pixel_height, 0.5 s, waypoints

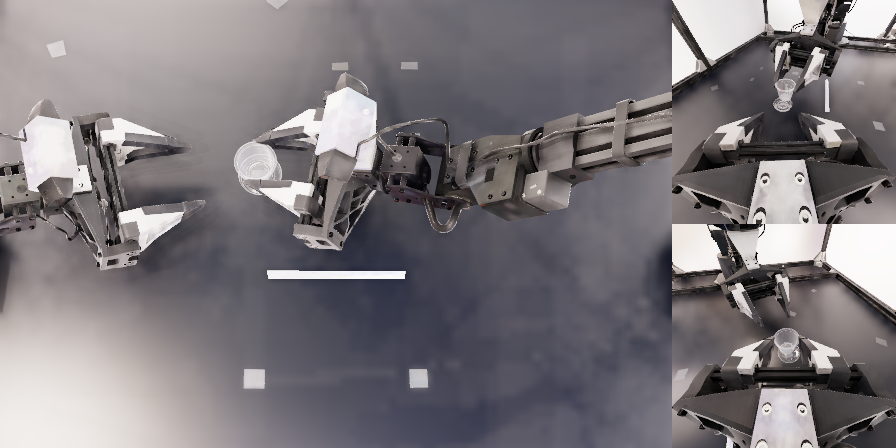R -82 736 270, -91 36 19, 20 0 98, 38. L -159 747 259, 90 35 26, 29 -1 -96, 59. Camera 798, 0 96 27, 100 1 0

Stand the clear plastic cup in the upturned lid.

R260162049500500500462 L186178053501501499501
